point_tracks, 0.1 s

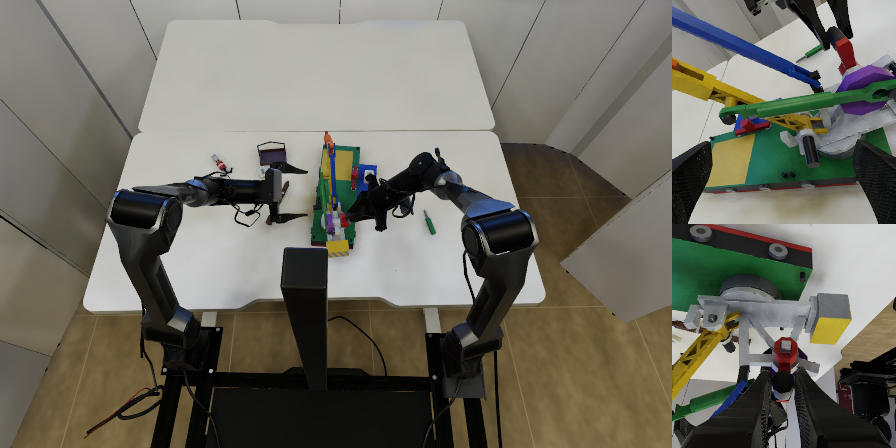R 48 -23 959, -66 40 63, 13 89 -44, 14. L -86 -77 981, 88 -1 48, 1 100 0, 99. Camera 968, 2 -50 -87
0: (392.3, 192.3, 0.884)
1: (354.5, 208.4, 0.967)
2: (356.6, 220.7, 0.952)
10: (255.5, 192.0, 0.923)
11: (302.2, 217.2, 0.981)
12: (301.7, 170.0, 0.982)

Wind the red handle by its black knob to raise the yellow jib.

0: (392.4, 192.3, 0.884)
1: (354.2, 206.1, 0.969)
2: (357.0, 223.1, 0.949)
10: (254.6, 189.6, 0.926)
11: (301.5, 213.7, 0.986)
12: (299.6, 166.5, 0.987)
